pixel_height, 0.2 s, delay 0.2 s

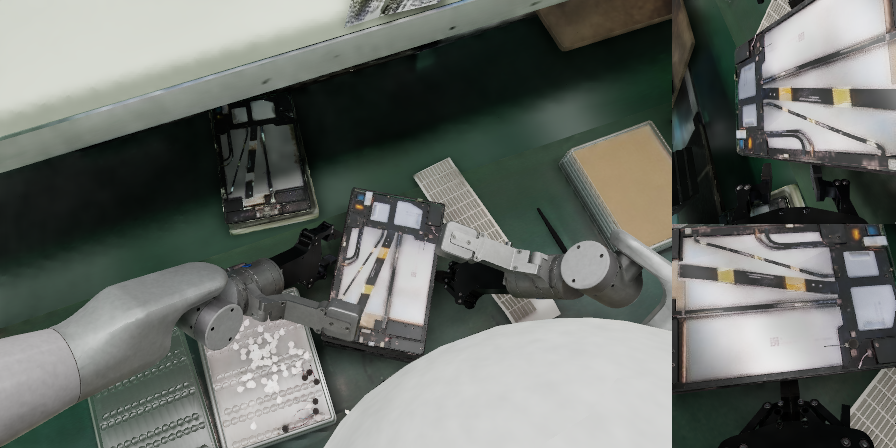R 164 840 240, -59 78 22, 25 -8 96, 0. L -10 818 279, 59 61 52, -14 72 -68, 37. Camera 905, 0 93 36, 100 0 0

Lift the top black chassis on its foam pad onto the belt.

R440275073501500501500 L334249096500501499501
